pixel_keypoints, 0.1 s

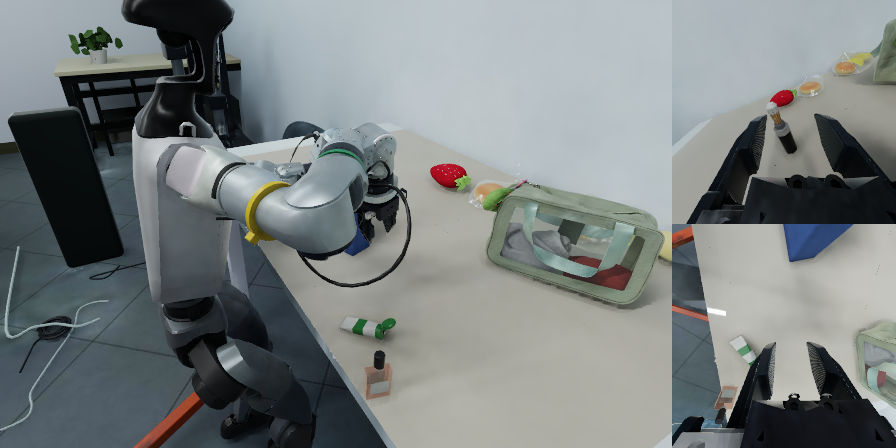R 70 14 665, 10 67 73, 82 -48 33, 35. L 47 -139 961, 94 -18 28, 32 73 -60, 53. Camera 483, 0 -86 -50

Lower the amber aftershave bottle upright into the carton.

R547442467539545456564524454 L474428496526430505515406502
